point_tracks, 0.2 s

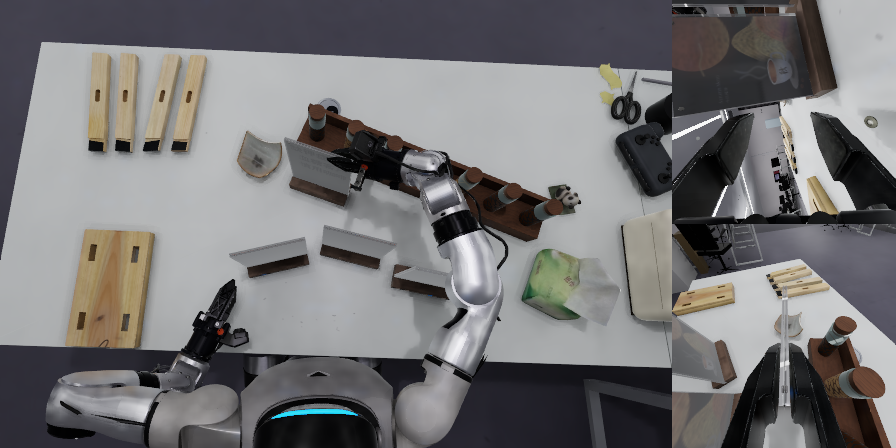R -4 -118 697, -86 -20 46, 34 -91 24, 6. L -200 123 753, 37 -84 40, -19 35 92, 55. Camera 849, 5 -20 -98
0: (396.8, 166.4, 0.642)
1: (331.1, 163.8, 0.694)
2: (336.1, 151.2, 0.700)
10: (200.4, 348.5, 0.705)
11: (233.1, 292.0, 0.787)
12: (231.0, 284.0, 0.718)

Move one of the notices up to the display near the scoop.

0: (398.5, 164.0, 0.644)
1: (333.0, 157.9, 0.694)
2: (336.9, 148.1, 0.698)
10: (200.4, 348.5, 0.705)
11: (233.2, 292.1, 0.788)
12: (231.0, 283.9, 0.718)
